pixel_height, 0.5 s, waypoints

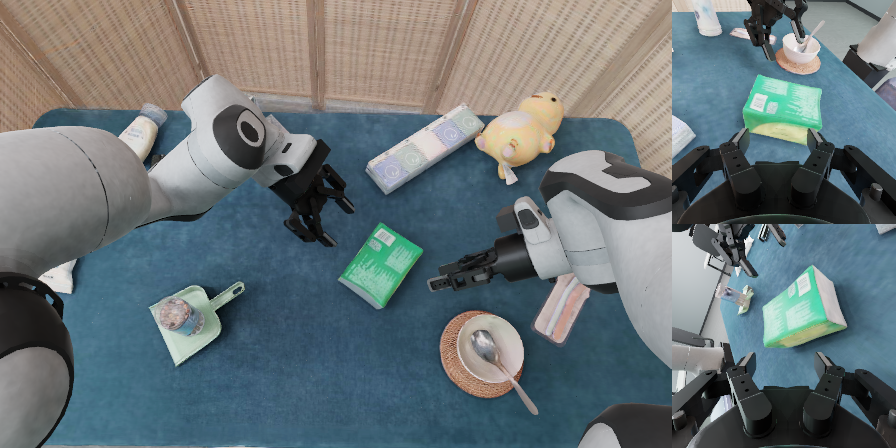R 194 727 189, -80 59 -11, 46 73 50, 69. L 15 725 287, 64 66 -39, -43 -11 -89, 69. Camera 838, 1 93 37, 100 -1 0

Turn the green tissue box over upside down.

R452278143490505499516 L333217146494493506516
